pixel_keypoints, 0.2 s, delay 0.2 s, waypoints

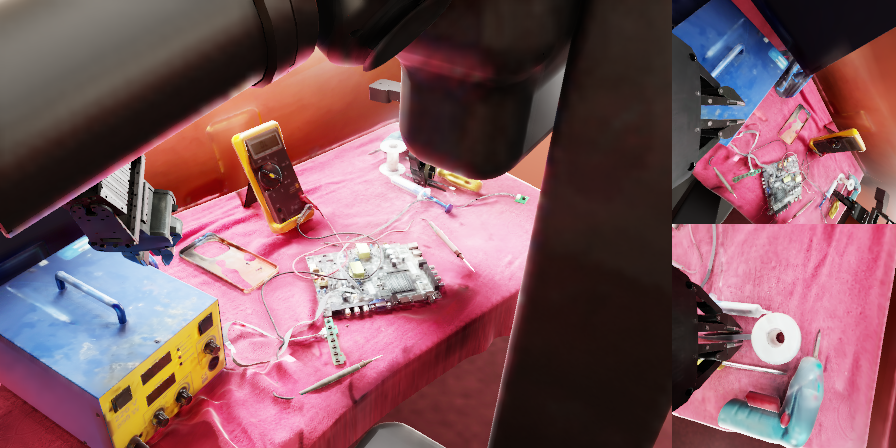R 172 -92 1272, 0 82 58, 64 -44 62, 14. L -216 34 776, -1 41 91, 100 -3 2, 19. Camera 677, 0 -81 -58

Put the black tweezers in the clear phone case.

R599347494591433498596426491 L292477500339541500302543500
